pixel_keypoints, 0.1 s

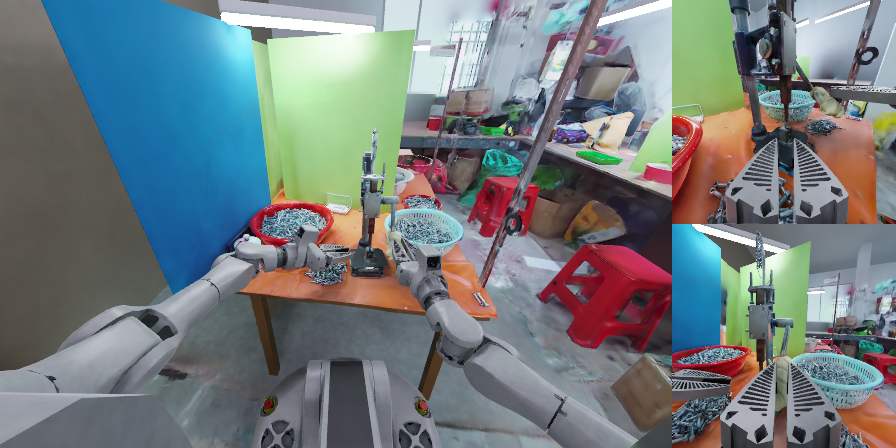R 196 58 763, -12 -48 87, 99 -7 10, 19. L 41 97 846, 81 1 58, 52 42 -74, 25. Base. Camera 594, 0 -87 -50

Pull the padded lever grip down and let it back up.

R577563508555528506570526507 L482545500517548495507536504 B500500500
